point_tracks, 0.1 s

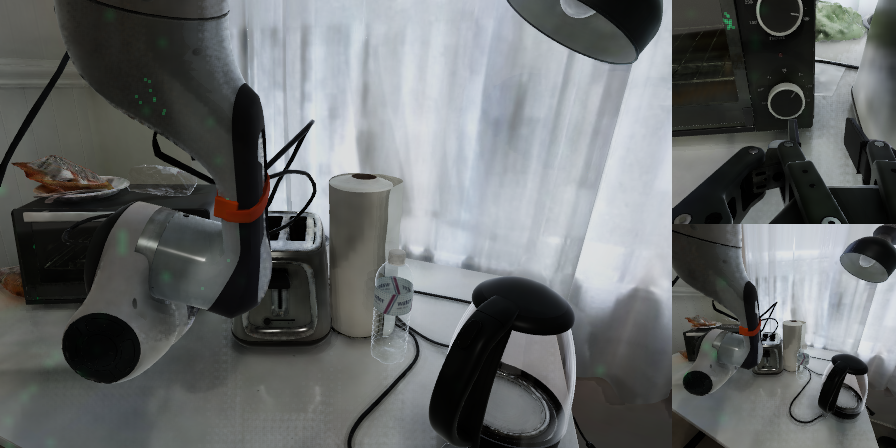R -249 111 700, -11 -2 99, 99 6 11, 36. Camera 440, 4 -94 -33
0: (174.9, 300.7, 0.581)
1: (178.8, 285.8, 0.697)
2: (211.5, 287.2, 0.703)

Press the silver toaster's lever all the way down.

0: (174.5, 288.6, 0.493)
1: (187.7, 281.8, 0.610)
2: (209.3, 281.7, 0.613)
